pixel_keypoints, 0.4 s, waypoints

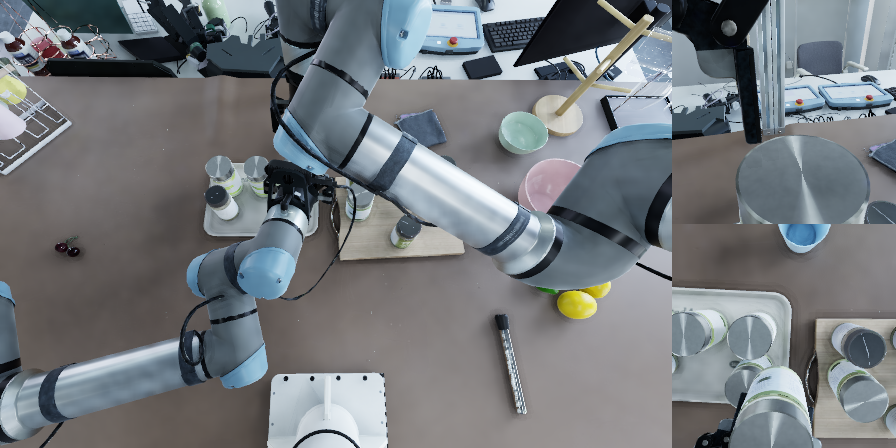R -39 -156 610, -1 47 88, 100 -4 3, 84. L -62 -123 690, 14 -65 74, 98 17 -4, 66. Camera 814, 1 -34 -94

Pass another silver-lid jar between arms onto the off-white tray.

R549387520523437530556435528 L410505491439453494419448491
